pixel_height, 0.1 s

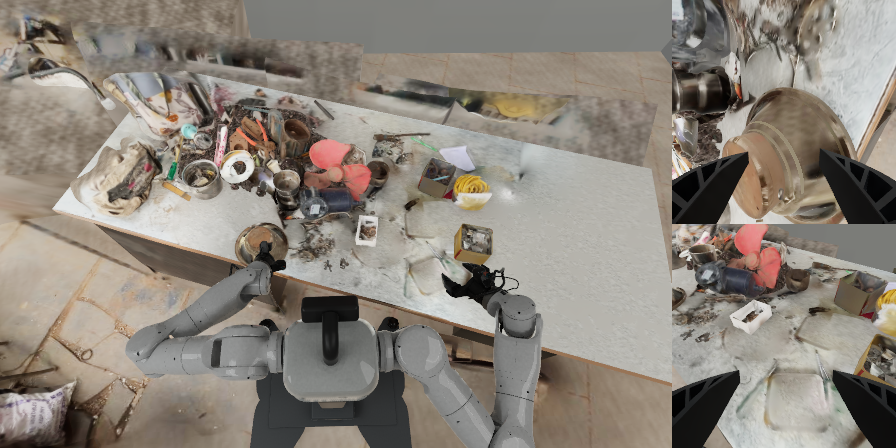R 392 1082 428, -37 57 74, 90 2 43, 80. L -237 1228 558, 3 73 68, 0 68 -73, 69. Camera 1319, 1 87 49, 100 -1 0

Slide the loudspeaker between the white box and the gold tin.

L260246114481506498499
